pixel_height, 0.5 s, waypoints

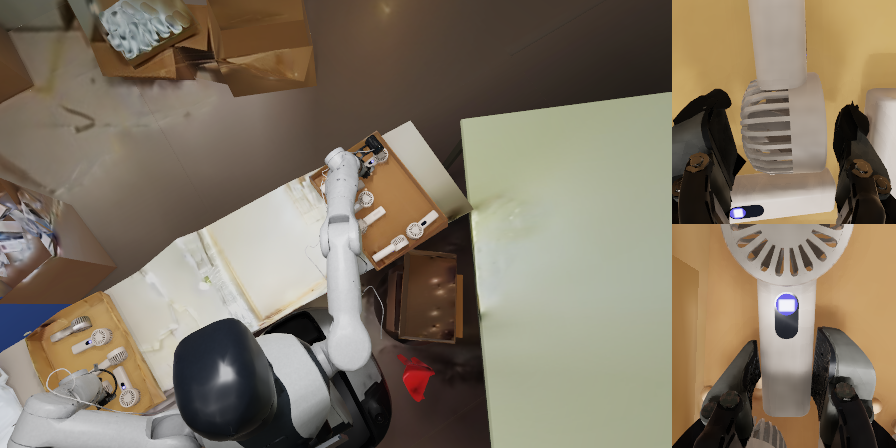R 108 1456 536, 40 86 31, 62 -1 -79, 35. L -824 1456 -285, -27 95 -19, -58 0 82, 64. Camera 1490, -1 98 21, 100 1 0

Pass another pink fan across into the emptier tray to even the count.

R367164068500500500465 L100391061500500500501
